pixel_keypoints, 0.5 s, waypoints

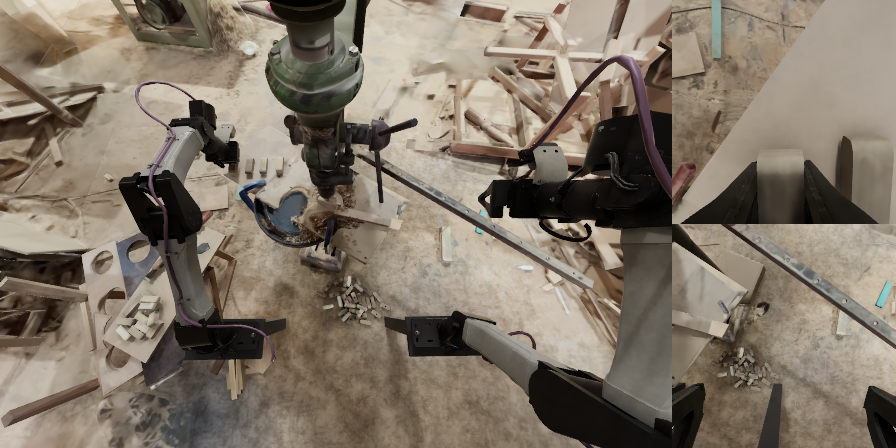R 350 -51 470, -2 -11 99, 100 0 2, 90. L -366 -230 817, 1 3 100, 100 -1 -1, 22. Camera 720, 1 -35 -94

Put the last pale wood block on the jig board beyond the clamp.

R728464500 L381389512401406510396406510
